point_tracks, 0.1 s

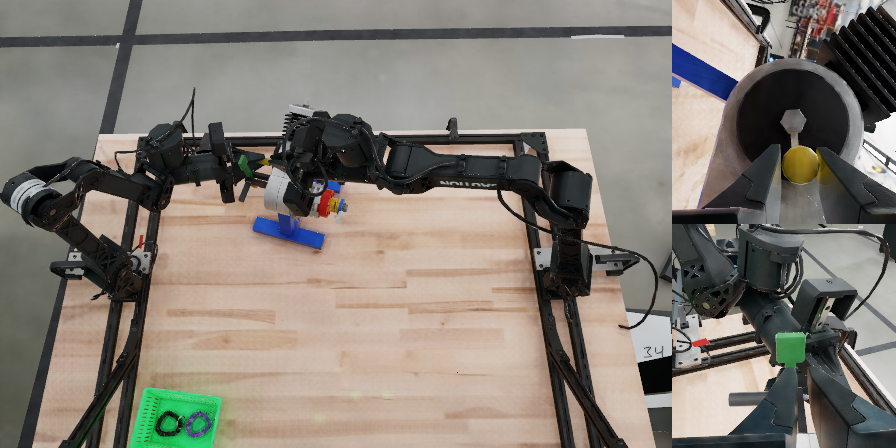R -109 -114 884, -90 -11 42, 28 -89 36, 5. L -161 -132 1021, 97 -15 18, 5 -61 -79, 16. Camera 1053, -3 -38 -92
0: (335.5, 165.1, 0.834)
1: (273.7, 167.0, 0.880)
2: (278.2, 155.2, 0.889)
10: (200.4, 168.7, 0.999)
11: (258.3, 154.9, 1.007)
12: (259.6, 166.9, 1.035)

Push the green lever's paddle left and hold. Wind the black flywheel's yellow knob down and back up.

0: (335.5, 165.2, 0.834)
1: (273.7, 166.9, 0.880)
2: (278.0, 155.5, 0.889)
10: (201.2, 161.3, 0.993)
11: (259.5, 149.0, 1.004)
12: (260.5, 157.5, 1.023)
